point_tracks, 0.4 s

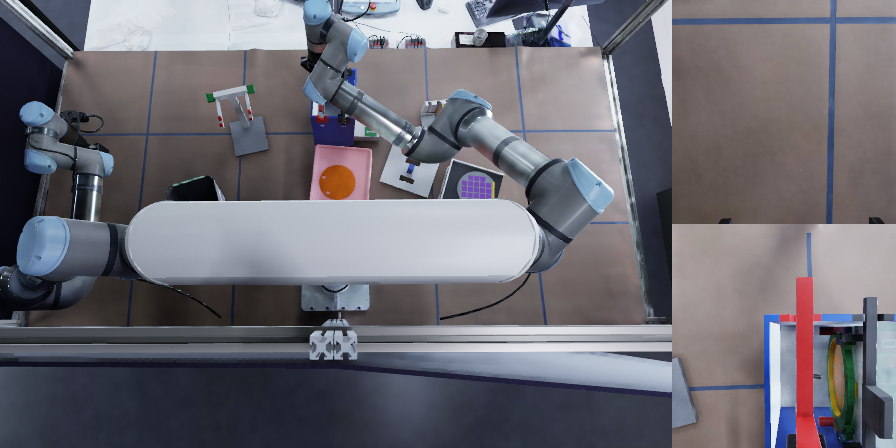R -48 -505 1390, 1 21 98, 100 3 -2, 14. L -865 -230 1465, -2 28 96, 100 -1 2, 88. Camera 1607, -1 -21 -98
0: (320.0, 53.6, 1.273)
1: (316.8, 75.4, 1.391)
2: (326.8, 75.7, 1.390)
10: (74.8, 144.4, 1.350)
11: (109.9, 159.9, 1.466)
12: (79.5, 160.0, 1.464)

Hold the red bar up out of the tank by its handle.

0: (319.7, 47.3, 1.240)
1: (318.4, 70.2, 1.357)
2: (324.4, 70.4, 1.357)
